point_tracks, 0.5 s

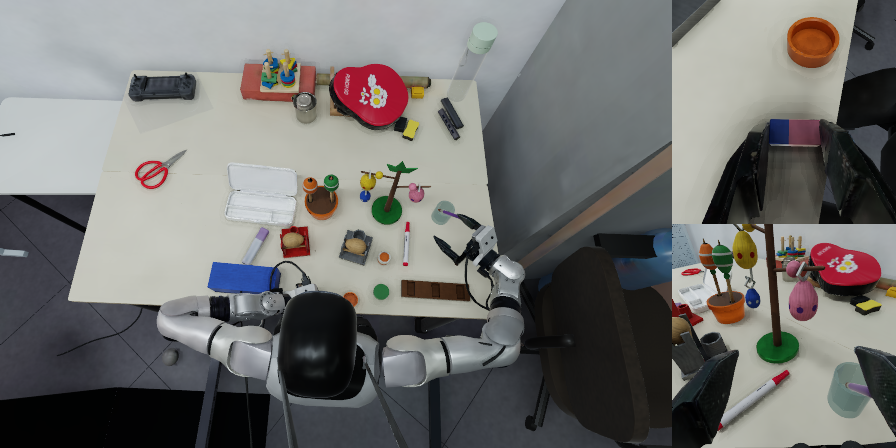R 281 10 908, -67 -62 42, 74 -63 25, 82. L -43 206 981, 75 8 66, 21 91 -36, 33. Camera 1004, 0 -35 -94
0: (489.5, 259.6, 0.857)
1: (435.1, 241.0, 0.895)
2: (462.3, 215.0, 0.920)
10: (282.4, 303.2, 0.902)
11: (322.1, 310.3, 0.972)
12: (318.2, 291.0, 0.991)

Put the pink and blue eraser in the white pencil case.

0: (489.5, 259.6, 0.858)
1: (435.0, 241.0, 0.895)
2: (462.4, 215.0, 0.921)
10: (280.8, 301.1, 0.874)
11: (320.7, 302.2, 0.949)
12: (319.1, 294.6, 0.956)
